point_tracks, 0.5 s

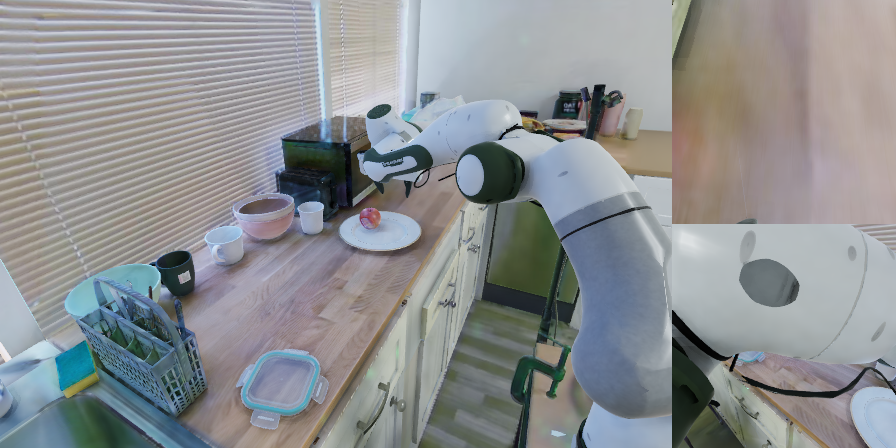R 199 -111 1242, 25 57 78, 89 19 -42, 83. Camera 813, -5 -89 -46
0: (390.0, 167.1, 1.148)
1: (380.4, 189.2, 1.263)
2: (409.4, 193.8, 1.220)

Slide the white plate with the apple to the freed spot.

0: (392.2, 179.7, 1.180)
1: (382.3, 200.4, 1.295)
2: (410.8, 205.3, 1.252)
